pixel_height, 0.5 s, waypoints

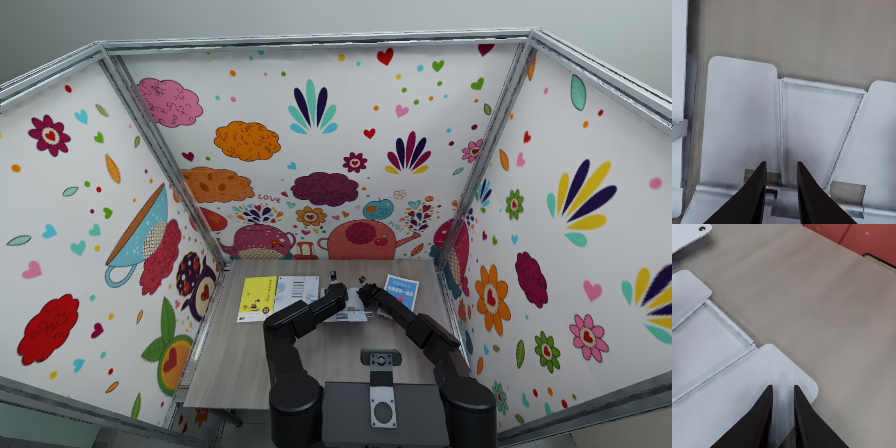R 74 1239 703, -52 63 58, 74 -1 67, 16. L -42 1207 651, -5 95 29, 99 1 15, 22. Camera 1254, -2 73 68, 100 3 0

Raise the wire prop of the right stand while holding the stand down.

R360293006498500498501 L336303012498498500491
